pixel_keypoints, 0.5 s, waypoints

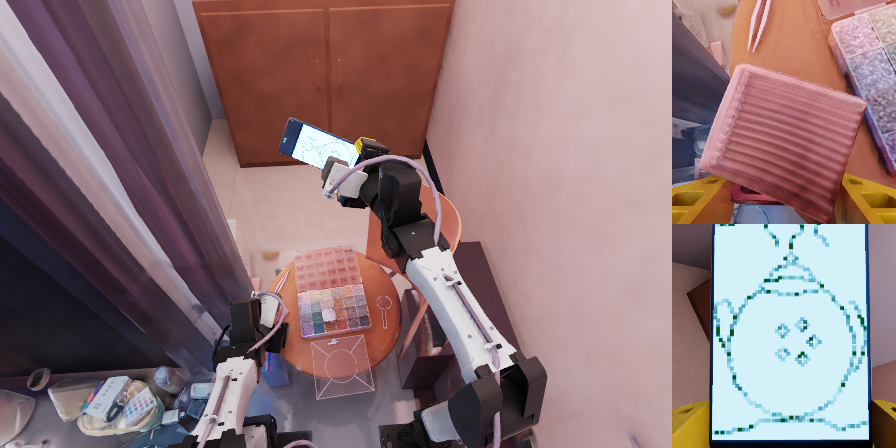R 32 -124 711, -41 -62 67, 37 -78 -50, 75. L -166 259 875, 9 3 100, 99 13 -9, 48. Camera 894, -2 -65 -76

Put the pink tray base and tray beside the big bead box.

R544461501511428487521394516 L420675510447655508424649508
